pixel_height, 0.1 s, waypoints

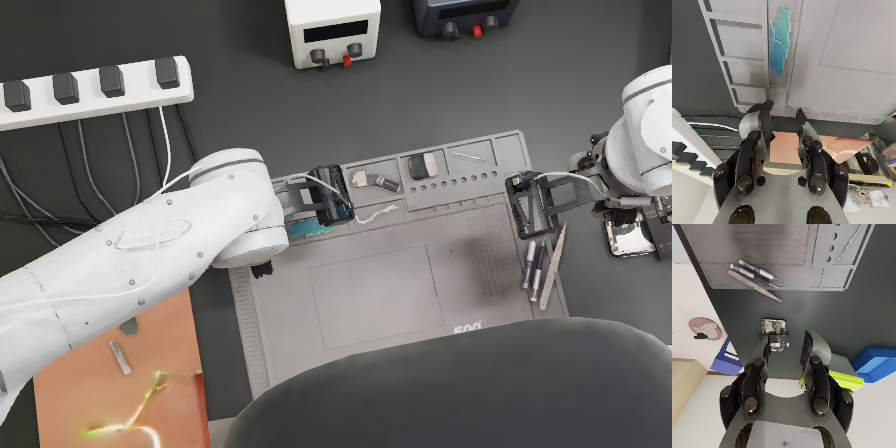R 298 943 202, 1 100 -1, -22 1 98, 44. L -97 1027 154, -1 100 2, 30 2 -95, 28. Camera 1078, 0 99 17, 100 0 0

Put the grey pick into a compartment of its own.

R595191135500500500501 L214270054499493500501
